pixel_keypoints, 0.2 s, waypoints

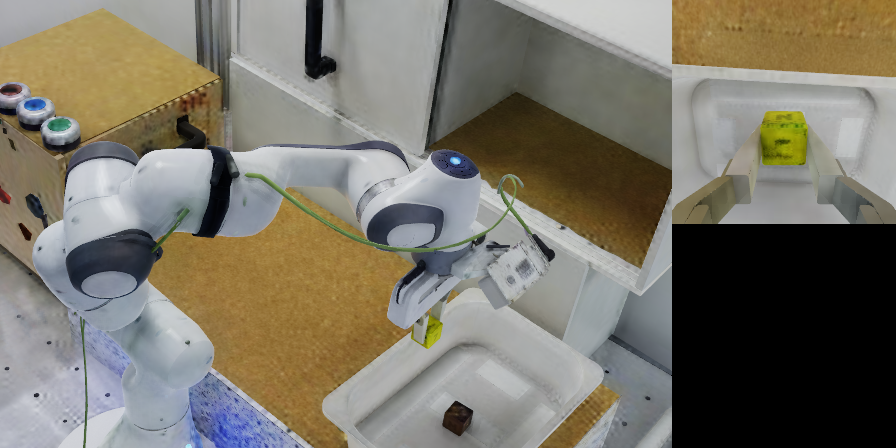R 148 170 1553, -6 76 65, 65 -47 60, 36. Camera 1284, 6 -77 -64

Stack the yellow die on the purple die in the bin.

R629608487614693494621682480
